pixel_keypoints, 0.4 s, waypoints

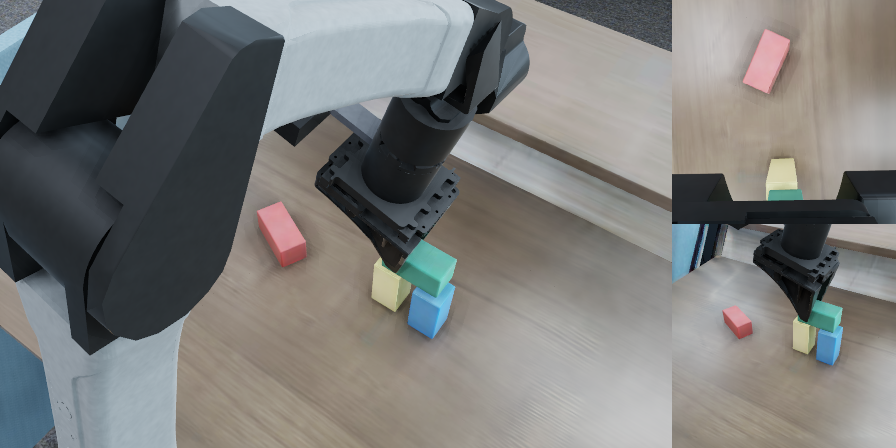R 63 27 623, -22 45 86, 60 -63 48, 27. Camera 594, 0 -60 -80

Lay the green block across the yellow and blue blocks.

R614446497545583486588507507
